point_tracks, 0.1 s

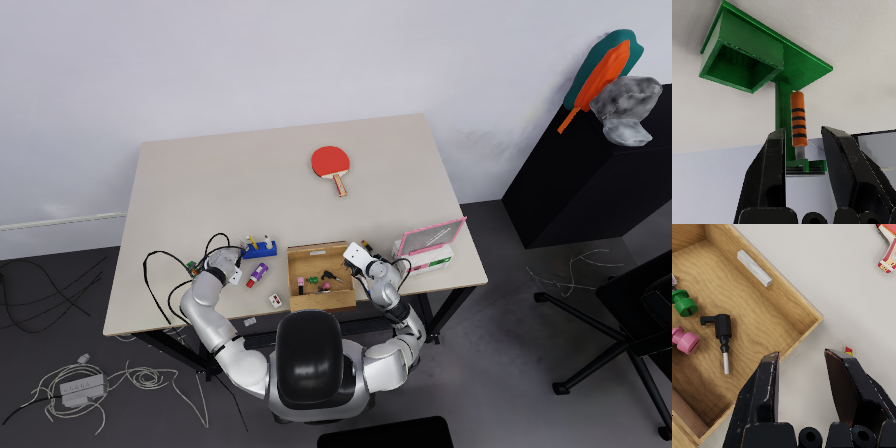R 54 104 1055, -45 -18 87, 59 -79 14, 30. L -404 144 1073, -62 28 74, -25 81 -52, 23. Camera 1051, -1 -54 -84
0: (376.3, 270.7, 0.950)
1: (349.2, 265.6, 1.052)
2: (359.0, 252.1, 1.059)
10: (217.4, 263.9, 0.985)
11: (199.5, 278.1, 1.062)
12: (205.9, 265.5, 1.084)

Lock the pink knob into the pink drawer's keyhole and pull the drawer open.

0: (375.3, 269.1, 0.955)
1: (346.8, 270.7, 1.052)
2: (354.3, 255.8, 1.064)
10: (218.1, 263.3, 0.984)
11: (199.7, 277.5, 1.061)
12: (206.4, 264.7, 1.084)
